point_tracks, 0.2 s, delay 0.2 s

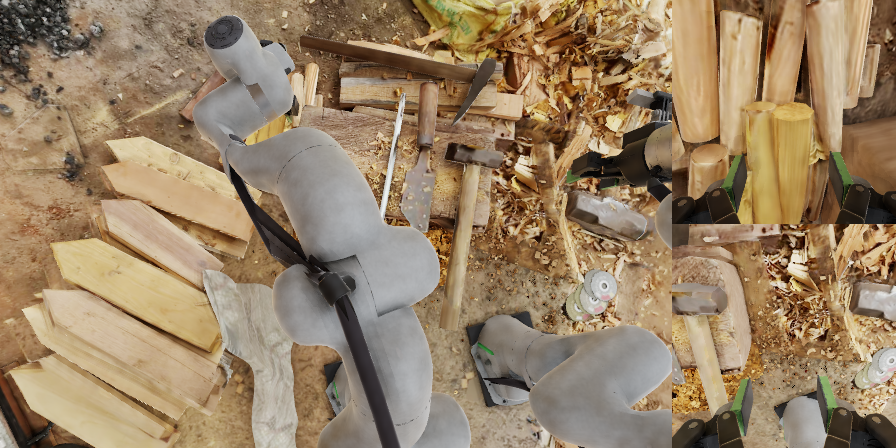R 476 -85 758, -9 9 99, 98 19 8, 61. L -152 -267 992, 9 13 99, 99 12 -11, 76. Camera 1031, 9 -9 -99
0: (642.3, 163.7, 0.639)
1: (568.3, 174.6, 0.755)
2: (608.0, 183.1, 0.761)
10: (261.1, 93.9, 0.873)
11: (293.4, 117.5, 0.987)
12: (255.8, 114.1, 0.997)

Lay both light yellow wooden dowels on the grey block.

0: (642.5, 163.8, 0.639)
1: (568.4, 174.6, 0.755)
2: (608.0, 183.2, 0.761)
10: (261.5, 94.9, 0.893)
11: (292.8, 117.5, 1.007)
12: (255.9, 113.6, 1.016)
